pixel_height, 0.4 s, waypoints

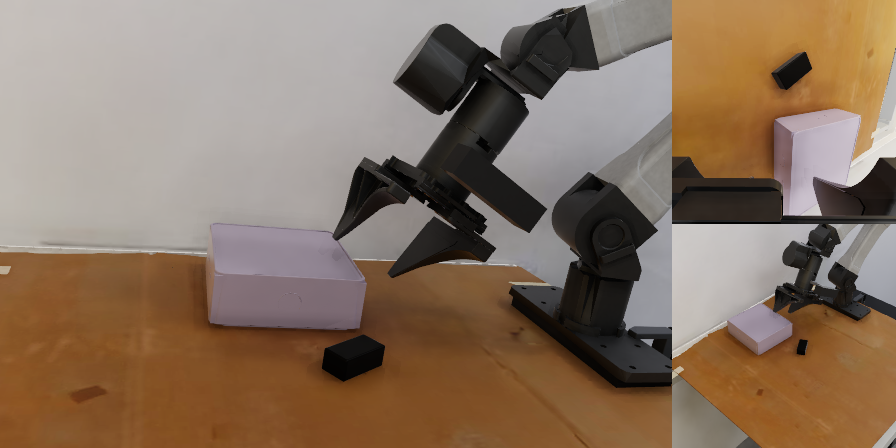R 62 193 616, -46 87 -15, -85 -49 -20, 73. Camera 257, 4 27 96, 99 -14 0

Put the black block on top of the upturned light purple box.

R353231081502498512501
